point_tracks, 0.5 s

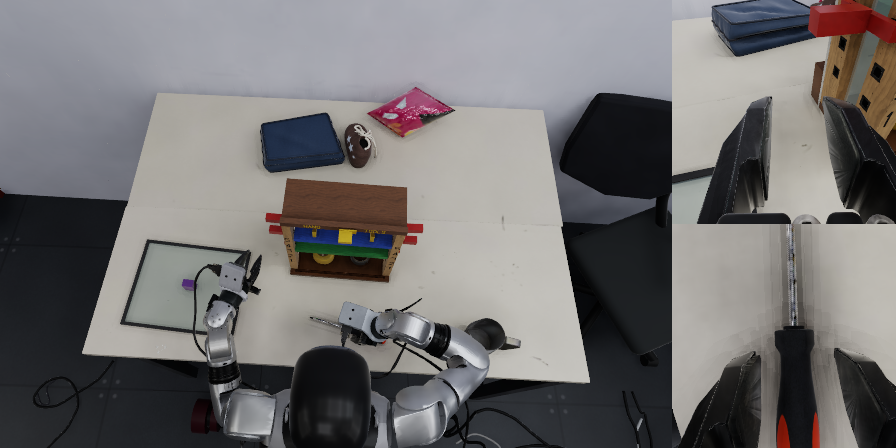R 48 250 1061, -46 24 85, 29 -87 40, 42. L -194 77 1040, 33 -79 52, 94 31 -13, 27. Camera 1096, 2 -42 -91
0: (384.1, 327.1, 0.958)
1: (352.5, 342.0, 1.048)
2: (359.6, 316.8, 1.073)
10: (229.4, 302.2, 0.977)
11: (262.2, 260.1, 1.037)
12: (243.5, 253.6, 1.043)

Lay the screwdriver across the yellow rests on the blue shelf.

0: (383.6, 328.2, 0.968)
1: (352.4, 342.4, 1.058)
2: (358.9, 318.7, 1.082)
10: (229.3, 302.2, 0.977)
11: (262.2, 260.2, 1.037)
12: (243.3, 253.6, 1.043)
